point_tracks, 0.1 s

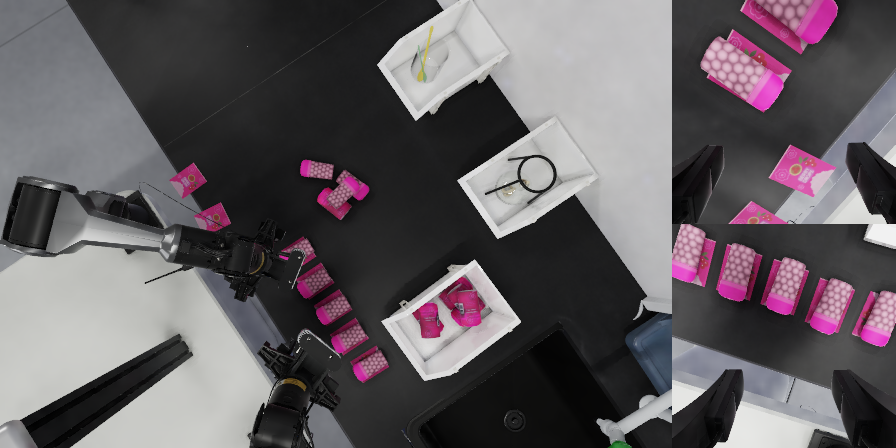R -56 251 770, 10 -12 99, 81 59 -1, 60. L -148 76 852, 4 13 99, -38 92 -11, 84. Camera 935, 0 -7 -100
0: (293.1, 392.4, 0.651)
1: (288.9, 346.2, 0.770)
2: (323.5, 371.8, 0.769)
10: (249.6, 258.1, 0.733)
11: (254.0, 284.5, 0.846)
12: (273.9, 237.6, 0.857)

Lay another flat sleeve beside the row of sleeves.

0: (293.1, 392.3, 0.652)
1: (289.0, 346.2, 0.771)
2: (323.4, 371.6, 0.770)
10: (226.6, 261.4, 0.733)
11: (244.6, 287.9, 0.847)
12: (241.4, 236.9, 0.858)
